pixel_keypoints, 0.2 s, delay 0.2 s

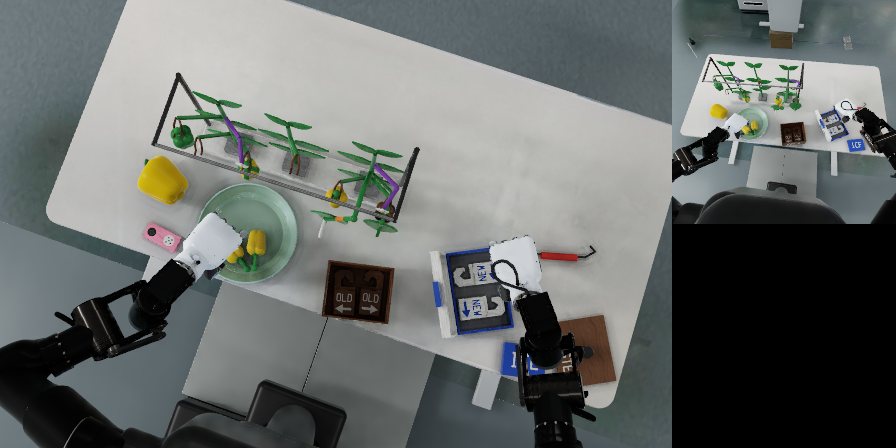R 314 91 1508, -23 15 96, -13 -98 13, 59, tips -27 106 190, -30 184 207, -38 125 157, -59 130 148, -79 136 140. L -205 56 1504, 14 23 96, 58 -81 11, 50, tips 9 107 197, 10 189 202, 23 127 151, 45 133 146, 66 138 140. Camera 1560, 0 -13 -99

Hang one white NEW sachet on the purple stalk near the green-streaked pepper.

R686560509661598508655543508t500500500i500500500 L376524500406520500383567500t500501500i500499500
